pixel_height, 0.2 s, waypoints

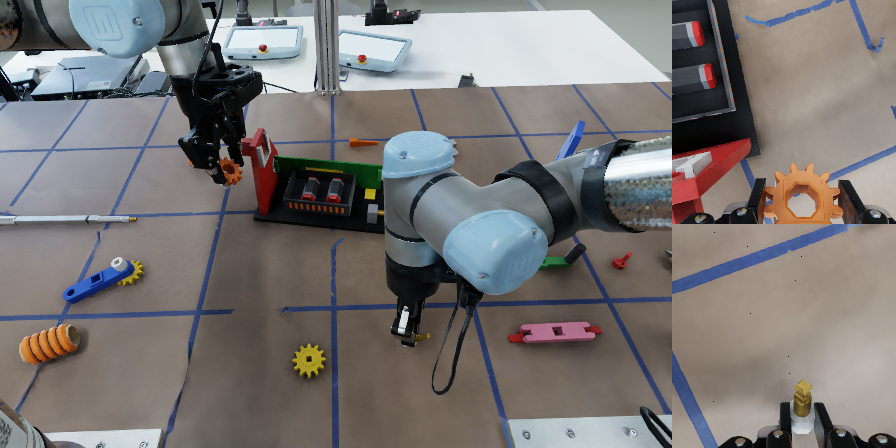R 103 571 261, 6 97 -22, -37 -19 -91, 20. L -197 441 507, 10 98 -16, -36 -12 -92, 52. Camera 612, -2 76 65, 100 2 0

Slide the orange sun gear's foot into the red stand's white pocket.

R404312045518483547480 L249132219524489544460
